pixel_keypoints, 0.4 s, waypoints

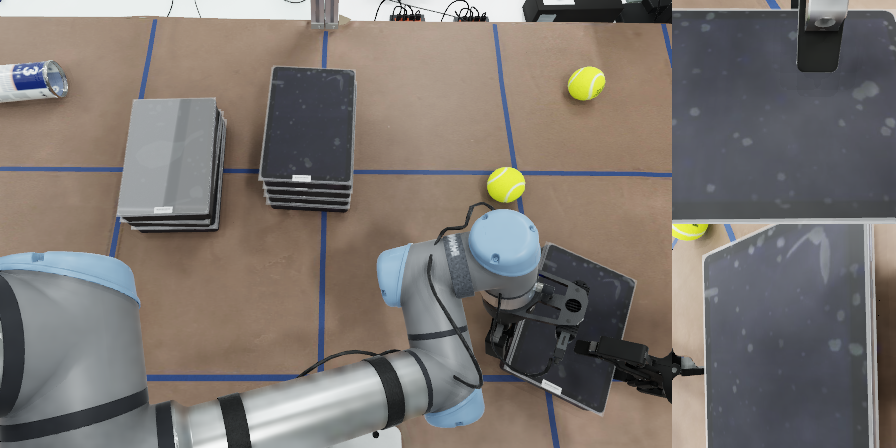R 409 217 700, -53 4 85, 72 55 43, 88. L 299 170 744, 34 49 80, -44 83 -33, 88. Camera 793, 2 -35 -94

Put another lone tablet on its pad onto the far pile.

R837721488733672489762712489 L672610483664692483684606484
